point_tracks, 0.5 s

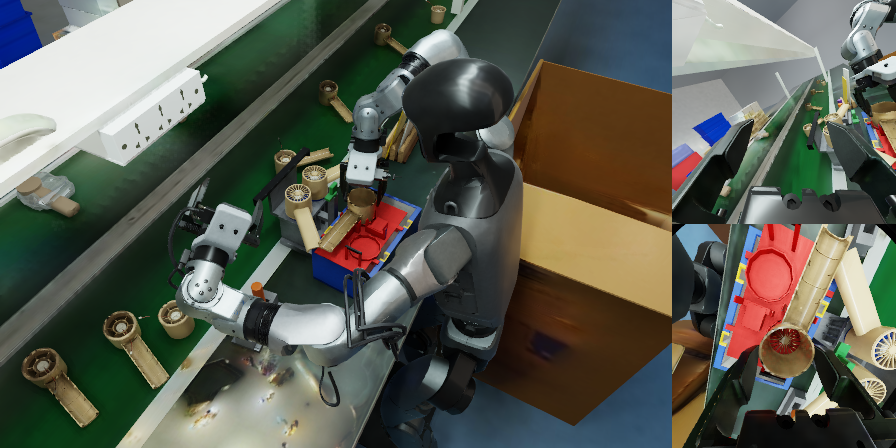R 51 -51 919, -4 85 52, -98 -14 14, 57. L -162 -45 730, 16 -82 54, 86 38 32, 81. Camera 801, 0 -67 -74
0: (366.8, 140.7, 0.856)
1: (381.4, 200.6, 0.913)
2: (342.8, 195.5, 0.924)
10: (209.4, 261.8, 0.665)
11: (262.7, 208.4, 0.747)
12: (202.4, 182.4, 0.714)

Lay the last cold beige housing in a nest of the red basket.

0: (367.4, 141.4, 0.856)
1: (385.6, 201.6, 0.913)
2: (339.4, 195.5, 0.926)
10: (209.4, 261.7, 0.665)
11: (262.8, 208.4, 0.747)
12: (202.2, 182.2, 0.714)
